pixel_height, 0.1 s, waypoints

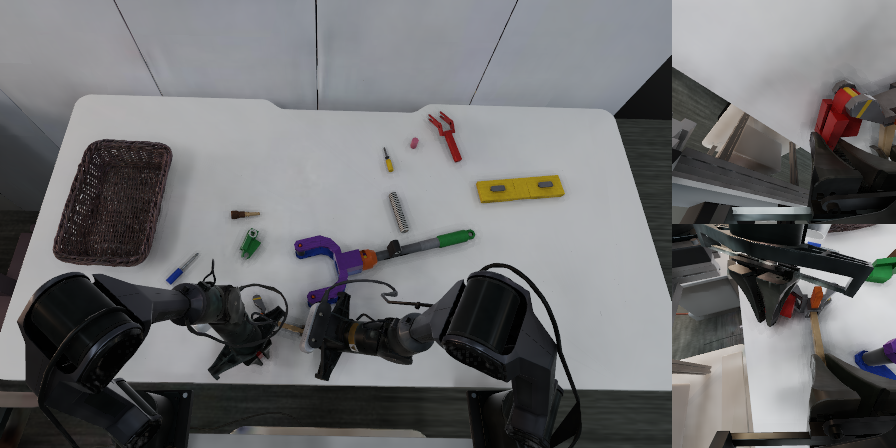R -33 881 158, -69 70 18, 26 1 97, 9. L -124 878 113, 19 95 -23, 71 3 70, 9. Camera 903, 2 91 41, 100 -3 0

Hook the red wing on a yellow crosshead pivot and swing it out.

R308332022500500500491 L260354025502500499491
